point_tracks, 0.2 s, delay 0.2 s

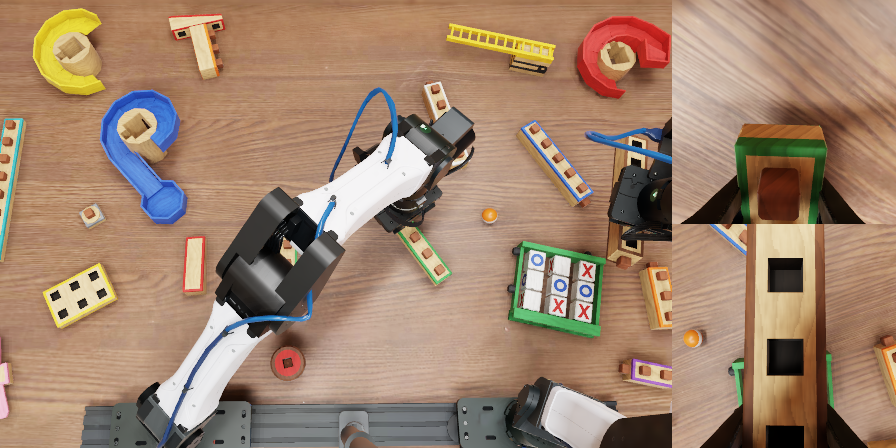R 383 -23 739, 7 2 100, 95 30 -8, 31. L 99 -13 919, -1 32 95, 81 -55 20, 31. Camera 910, 2 -31 -95
0: (677.6, 200.0, 0.620)
1: (609.7, 200.3, 0.741)
2: (648.6, 212.0, 0.737)
10: (406.6, 187.4, 0.806)
11: (409.4, 207.2, 0.925)
12: (384.5, 224.5, 0.914)

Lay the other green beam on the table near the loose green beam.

0: (677.6, 199.9, 0.620)
1: (621.5, 203.8, 0.740)
2: (636.6, 208.3, 0.739)
10: (398.6, 178.4, 0.787)
11: (398.1, 205.0, 0.903)
12: (386.0, 207.9, 0.901)
